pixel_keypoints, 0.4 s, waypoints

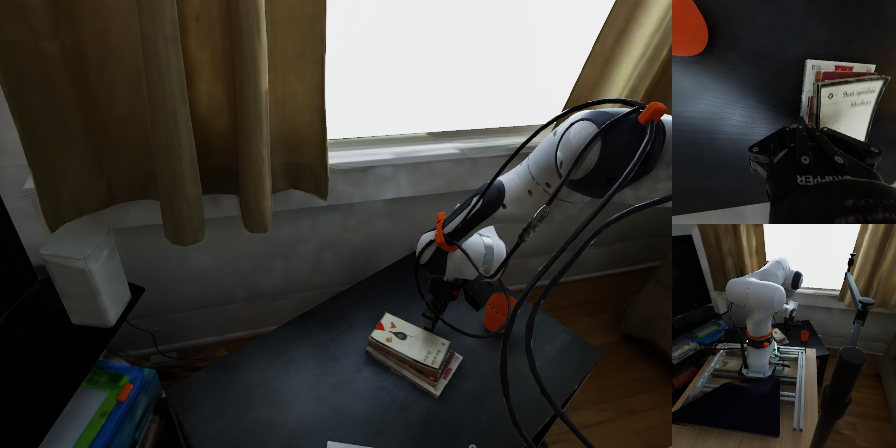R 230 265 1068, -19 88 43, -57 26 -78, 0. Camera 863, 6 -80 -60

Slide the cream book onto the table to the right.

R599612482587666488583674482
